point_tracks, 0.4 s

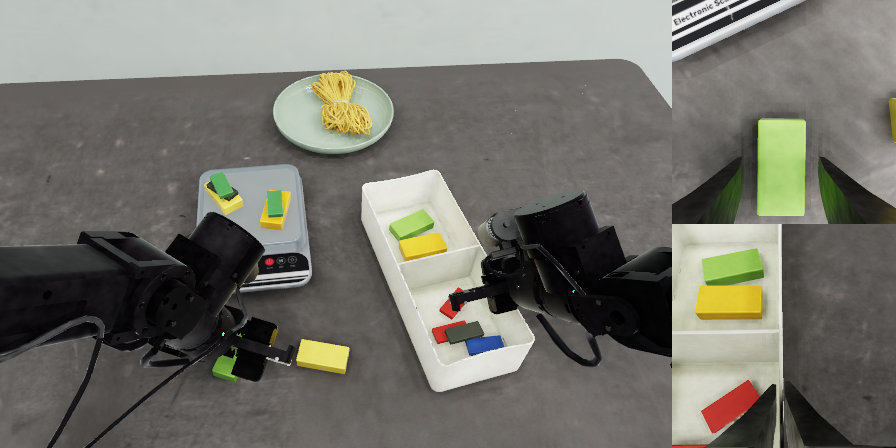R 188 61 673, -19 -1 98, 96 -21 18, 5. L -120 143 647, 10 39 92, 95 24 -20, 44. Camera 609, 0 -65 -76
0: (550.9, 287.4, 0.555)
1: (484.8, 277.6, 0.671)
2: (503.8, 273.0, 0.675)
10: (197.2, 326.2, 0.536)
11: (256.9, 357.7, 0.640)
12: (205.6, 341.4, 0.653)

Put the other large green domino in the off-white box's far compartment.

0: (550.9, 287.4, 0.555)
1: (486.6, 277.1, 0.671)
2: (502.0, 273.4, 0.675)
10: (201.5, 328.1, 0.546)
11: (260.3, 357.8, 0.650)
12: (209.6, 341.2, 0.664)
